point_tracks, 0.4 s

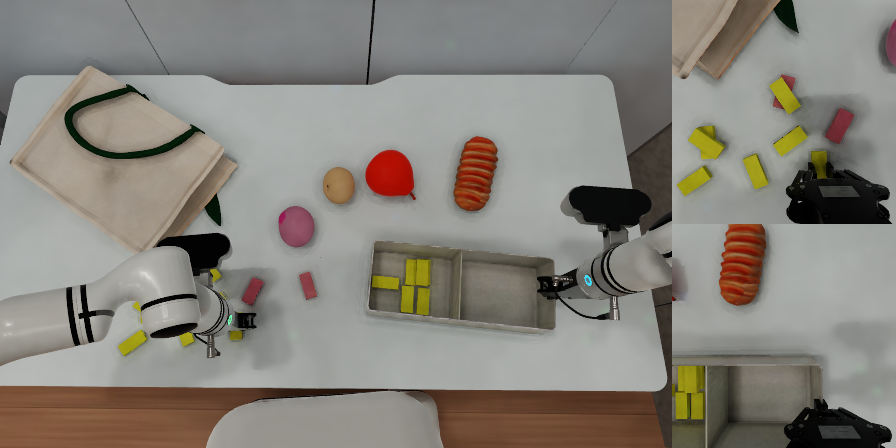R 347 112 773, 2 30 95, 99 10 -5, 2. L -170 172 815, 1 29 96, 100 -7 1, 19. Camera 841, -1 -30 -96
0: (589.1, 279.8, 0.659)
1: (545.8, 293.2, 0.774)
2: (559.7, 294.6, 0.773)
10: (217.6, 318.3, 0.701)
11: (246.6, 325.2, 0.816)
12: (223.7, 326.8, 0.815)

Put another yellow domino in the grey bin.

0: (589.1, 279.8, 0.659)
1: (546.5, 293.2, 0.774)
2: (559.2, 294.6, 0.773)
10: (221.4, 314.8, 0.673)
11: (246.3, 323.1, 0.787)
12: (234.1, 323.9, 0.787)
